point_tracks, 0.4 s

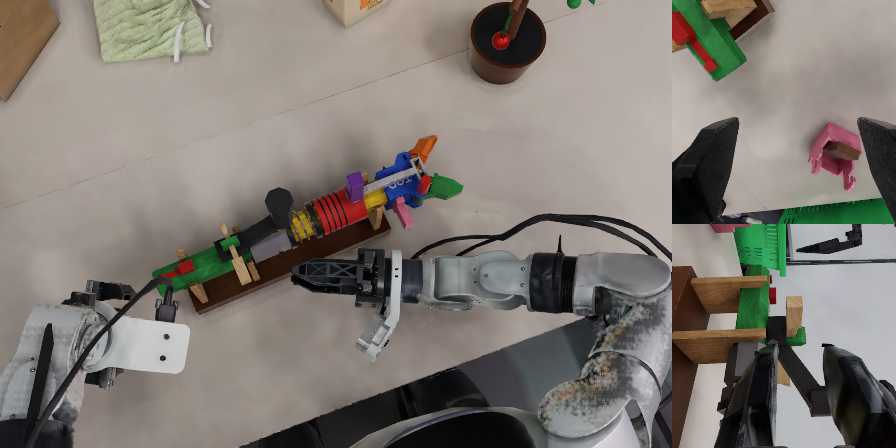R -38 54 836, -100 -6 -1, 3 -30 -95, 24. L -227 115 799, 0 9 100, -16 98 -8, 66. Camera 940, 0 -30 -96
0: (409.9, 278.6, 0.837)
1: (302.4, 277.3, 0.857)
2: (301.9, 267.6, 0.815)
10: (84.7, 340.0, 0.679)
11: (114.9, 372.7, 0.795)
12: (129.8, 292.2, 0.802)

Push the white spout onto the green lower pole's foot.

0: (409.9, 278.6, 0.837)
1: (302.4, 277.2, 0.857)
2: (301.9, 267.6, 0.815)
10: (65.4, 373.0, 0.686)
11: (66.1, 397.7, 0.797)
12: (105.4, 324.2, 0.810)
